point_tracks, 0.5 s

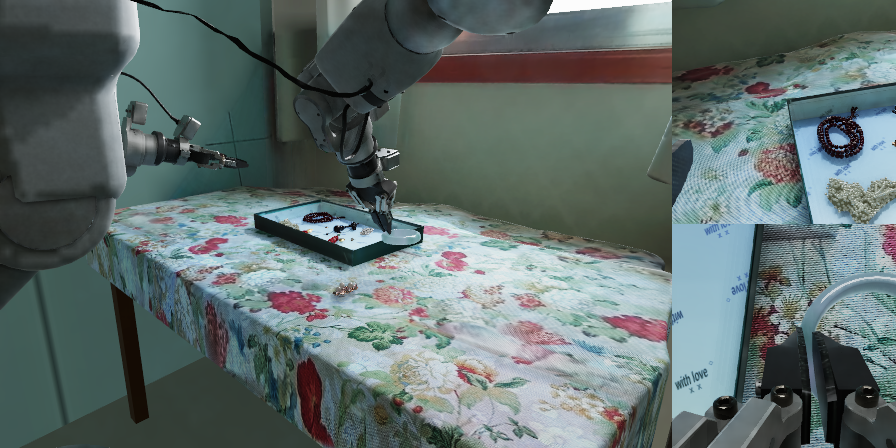R 94 10 855, 34 72 61, 74 20 -64, 8. L -221 -140 1038, 77 6 64, 61 25 -75, 100. Camera 327, 0 -96 -29
0: (368.0, 179.5, 0.781)
1: (380.8, 228.0, 0.863)
2: (393.0, 231.1, 0.846)
10: (186.2, 153.6, 0.961)
11: (250.5, 166.3, 0.993)
12: (226.6, 158.2, 1.083)

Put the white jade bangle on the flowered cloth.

0: (371.8, 191.1, 0.708)
1: (391.0, 244.7, 0.784)
2: (399.9, 247.7, 0.769)
